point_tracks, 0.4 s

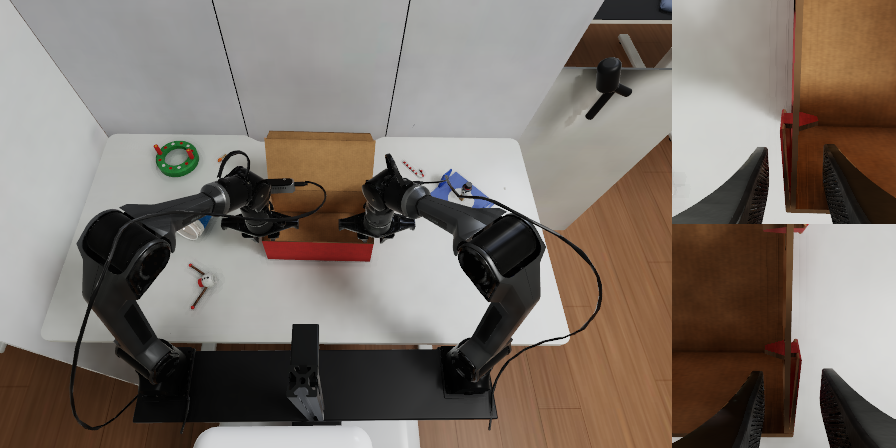R 87 31 937, 0 44 90, 100 0 0, 30. L -164 29 938, -2 44 90, 100 -1 2, 29. Camera 933, 1 -48 -88
0: (378.8, 213.5, 0.830)
1: (362.9, 237.5, 0.937)
2: (384.6, 237.5, 0.938)
10: (256.9, 212.5, 0.830)
11: (275.8, 236.5, 0.938)
12: (254.5, 236.7, 0.937)

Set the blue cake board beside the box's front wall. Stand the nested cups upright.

0: (401.1, 184.1, 0.809)
1: (381.1, 207.0, 0.922)
2: (403.2, 210.5, 0.919)
10: (241.9, 188.9, 0.789)
11: (267.6, 206.5, 0.906)
12: (240.8, 207.2, 0.905)
